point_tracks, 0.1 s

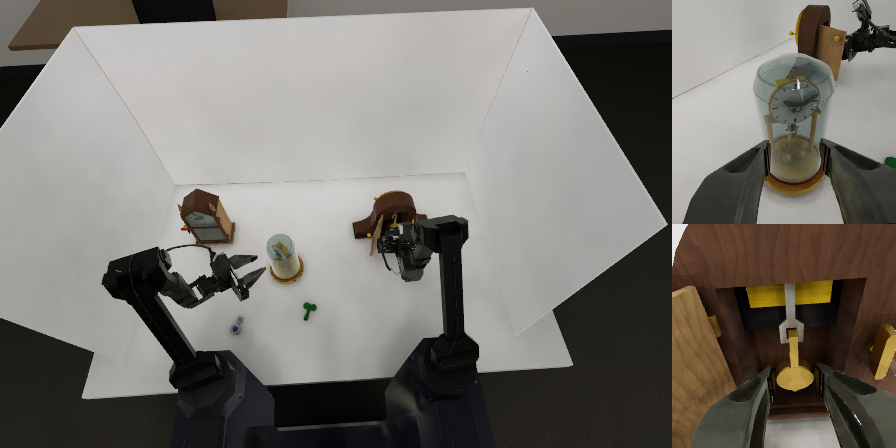R 196 7 1207, -11 -68 73, 99 -10 5, 31. L -229 119 1063, 78 -37 51, 60 68 -42, 39. Camera 1092, -2 -53 -85
0: (403.5, 252.6, 1.120)
1: (387.1, 226.9, 1.206)
2: (402.3, 225.3, 1.209)
10: (219.6, 282.9, 1.001)
11: (263.2, 271.8, 1.051)
12: (253.0, 257.2, 1.075)

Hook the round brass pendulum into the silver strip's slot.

0: (403.3, 252.4, 1.122)
1: (388.6, 226.5, 1.208)
2: (400.4, 225.3, 1.210)
10: (219.7, 282.8, 1.002)
11: (263.3, 271.8, 1.051)
12: (253.1, 257.2, 1.076)
